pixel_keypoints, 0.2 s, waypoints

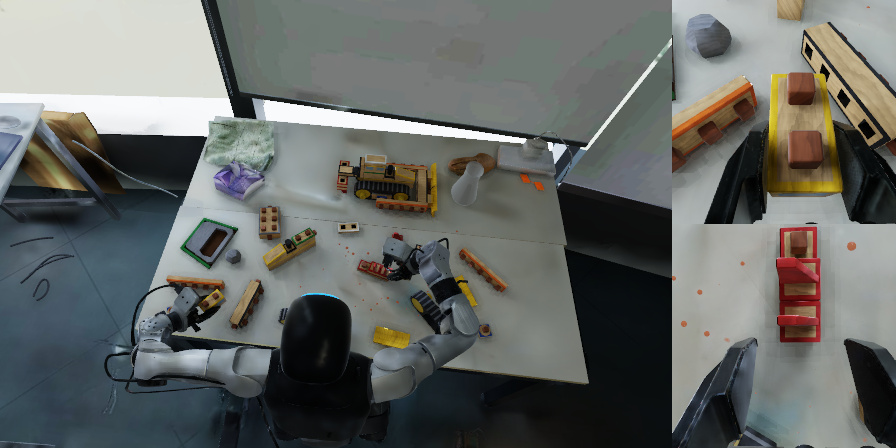R 159 123 1136, -45 28 85, 40 -79 47, 51. L -332 212 1103, 61 -25 76, 70 62 -36, 31. Camera 1107, 0 -51 -86

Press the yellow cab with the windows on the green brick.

R584553500552585498561549502 L349630491392606494388599484
